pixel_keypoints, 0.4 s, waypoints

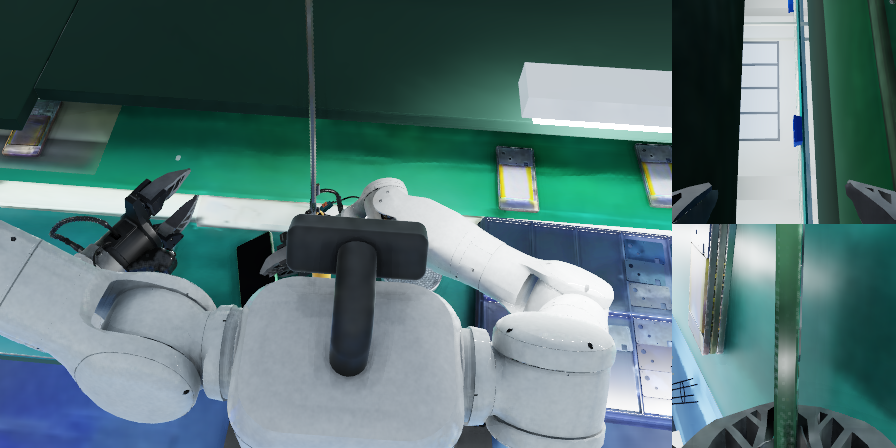R -121 90 1142, -84 41 36, 52 41 75, 8. L -228 -56 976, 58 -68 46, 0 56 83, 59. Camera 1044, 0 -56 -83

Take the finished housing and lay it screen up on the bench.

R488539505430576508437582503 L296526500357470502347420498
